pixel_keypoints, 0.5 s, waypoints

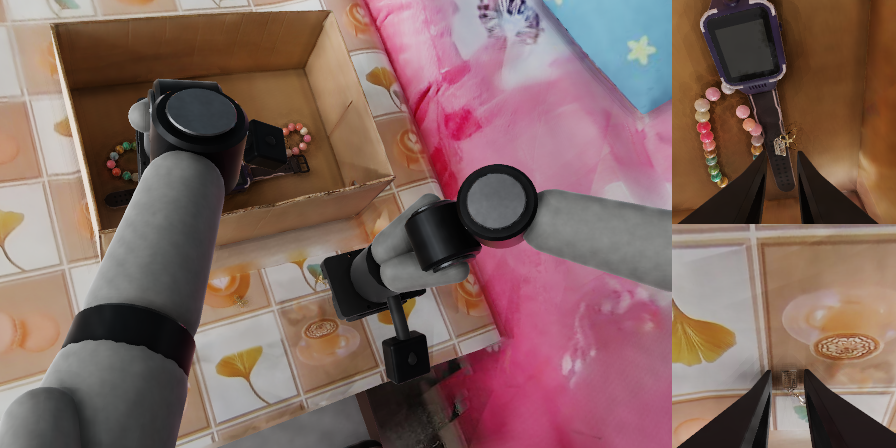R 14 88 673, -31 37 87, -89 20 -40, 23. L -183 -44 622, -33 36 88, 16 93 -32, 22. Camera 629, 32 -36 -88

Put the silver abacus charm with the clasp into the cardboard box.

R548563505522604501499614509 L344354497337466497334409499
